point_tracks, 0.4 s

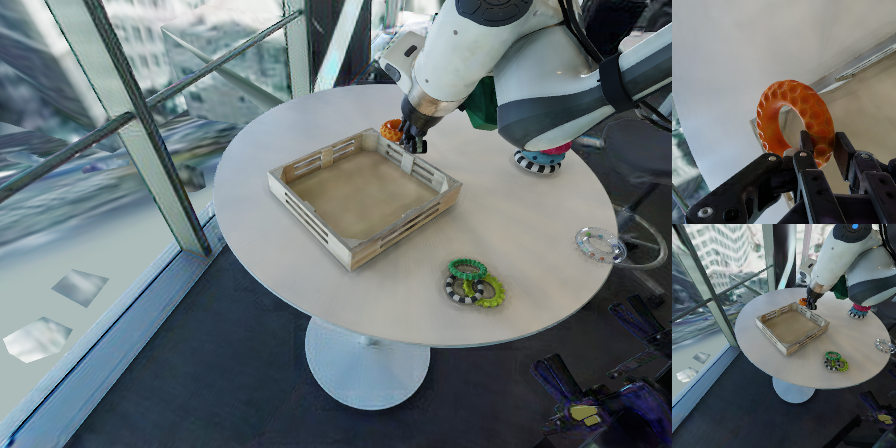R 140 -180 653, -4 12 99, 3 99 -12, 24. Camera 479, 1 -69 -73
0: (423.5, 106.2, 0.533)
1: (404.5, 124.4, 0.655)
2: (405.8, 145.3, 0.650)

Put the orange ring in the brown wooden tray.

0: (393.2, 130.4, 0.571)
1: (373.7, 147.8, 0.690)
2: (376.3, 160.2, 0.687)
